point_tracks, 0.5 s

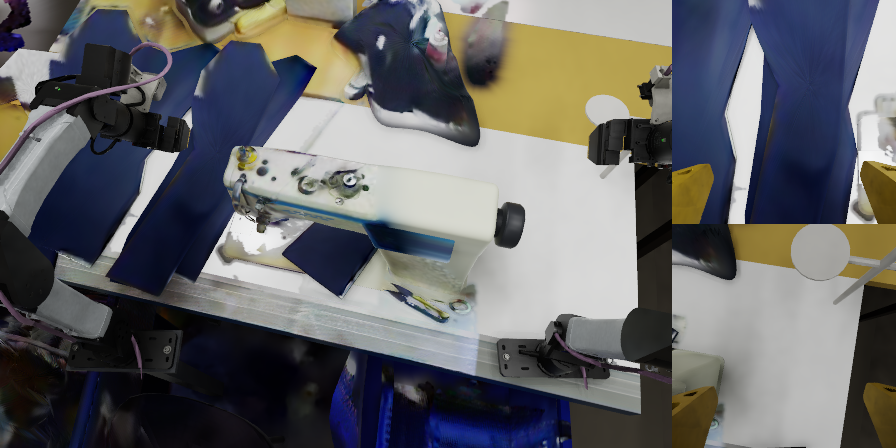R 459 -116 744, 4 -6 100, 100 2 -3, 94. L -344 -173 916, 11 -2 99, 98 19 -10, 94. Camera 955, -1 -42 -91
0: (685.5, 140.2, 0.624)
1: (594.5, 148.3, 0.746)
2: (669.8, 149.7, 0.742)
10: (120.7, 121.3, 0.796)
11: (183.6, 138.2, 0.910)
12: (127.6, 128.2, 0.921)

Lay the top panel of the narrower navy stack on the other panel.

0: (685.6, 140.1, 0.624)
1: (594.5, 148.3, 0.745)
2: (669.9, 149.6, 0.742)
10: (116.2, 122.7, 0.789)
11: (181.1, 139.7, 0.902)
12: (124.8, 129.4, 0.915)
